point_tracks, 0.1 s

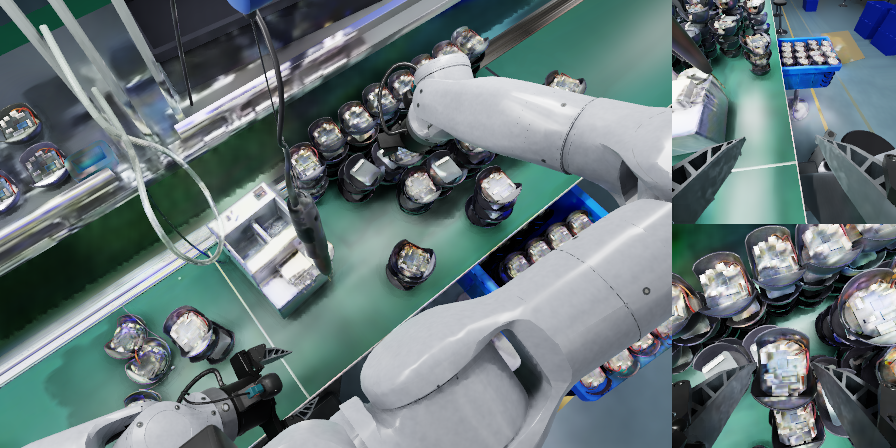R 136 -147 840, -7 11 99, 97 -22 9, 64. L -61 249 693, 60 -6 80, 54 77 -34, 81. Camera 841, -1 -40 -92
0: (421.9, 128.5, 0.721)
1: (384.9, 153.1, 0.837)
2: (426.3, 144.4, 0.844)
10: (240.1, 408.9, 0.597)
11: (314.4, 407.4, 0.676)
12: (282.5, 351.2, 0.710)

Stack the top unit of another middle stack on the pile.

0: (422.0, 127.5, 0.719)
1: (388.3, 151.5, 0.835)
2: (423.2, 144.1, 0.842)
10: (240.2, 408.9, 0.597)
11: (314.6, 407.9, 0.676)
12: (282.4, 350.9, 0.711)
